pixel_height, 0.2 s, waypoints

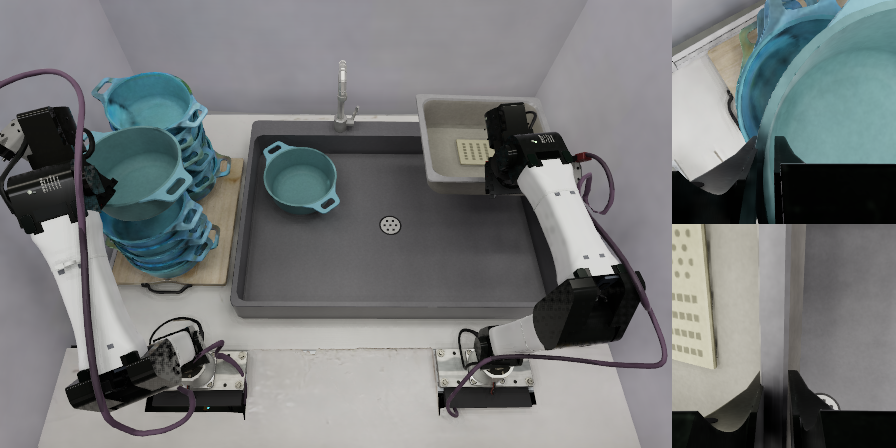R 343 733 524, 43 82 39, 1 42 -91, 13. L -405 620 397, -54 71 45, 50 -16 85, 10. Camera 975, 1 87 50, 100 -2 0

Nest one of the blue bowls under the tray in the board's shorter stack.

R494183242500500500487 L081199354507499506490
